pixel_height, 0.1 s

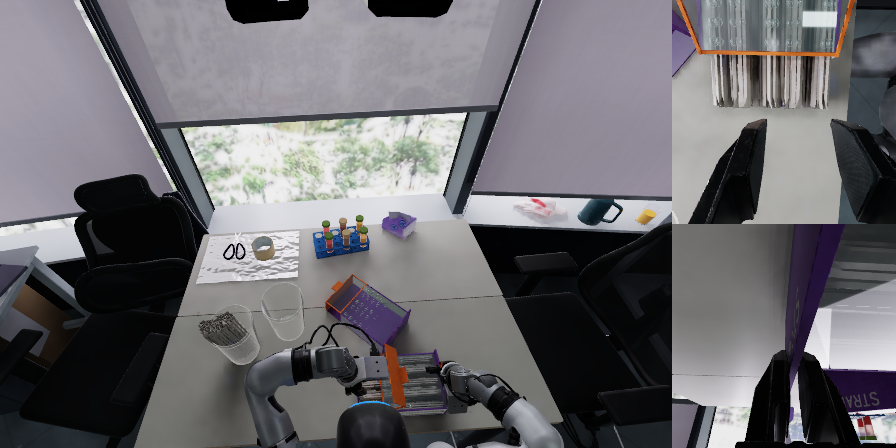R 274 942 317, -2 89 46, -100 0 -5, 5. L 42 864 257, 34 94 2, 6 0 -100, 38. Camera 1020, -2 72 69, 100 3 0

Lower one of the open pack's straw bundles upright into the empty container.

R440369078500500500495 L361395120499502498496
